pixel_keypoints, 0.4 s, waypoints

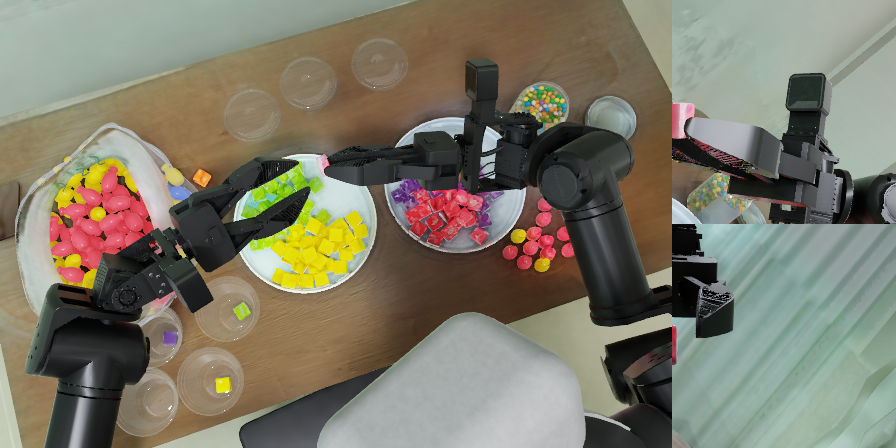R -5 -74 892, -99 8 -11, -13 -43 89, 19. L -50 -58 878, 83 -50 26, 35 82 45, 35. Camera 1105, 0 -23 -97

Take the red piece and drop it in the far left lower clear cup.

R586405499497422502494408496 L395492507483452508466394506
